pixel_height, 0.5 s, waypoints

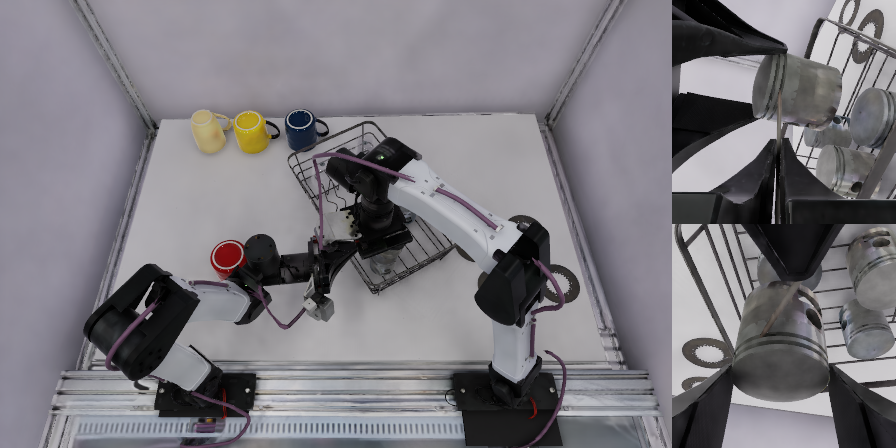R 82 763 423, -1 100 3, -37 -3 93, 59. L 11 774 396, 99 1 10, 2 95 -30, 2. Camera 954, -3 86 51, 100 3 0

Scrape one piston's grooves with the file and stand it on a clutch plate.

R384232190498443498459 L347242179500493500498
